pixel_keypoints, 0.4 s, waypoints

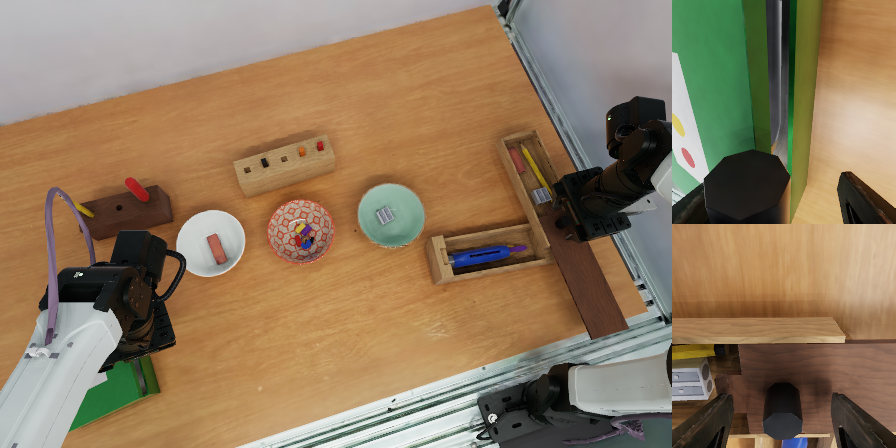R 383 -6 717, 0 32 95, 26 91 -31, 54. L -310 188 660, -35 46 82, 84 -23 49, 57. Camera 759, 0 -31 -95

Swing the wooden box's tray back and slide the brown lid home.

R772453500719463501739527499 L306650533332665527285693533
